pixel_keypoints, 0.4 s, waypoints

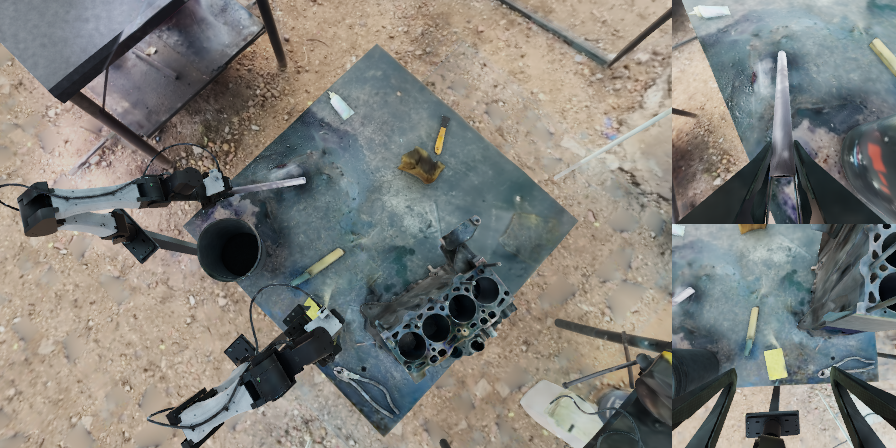R -37 250 906, 35 -18 92, 71 70 -13, 98. L -343 -105 1164, 65 -7 75, 28 95 -16, 22. Camera 1249, 0 -16 -99

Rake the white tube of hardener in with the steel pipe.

R464685500 L356448483395452479392439478
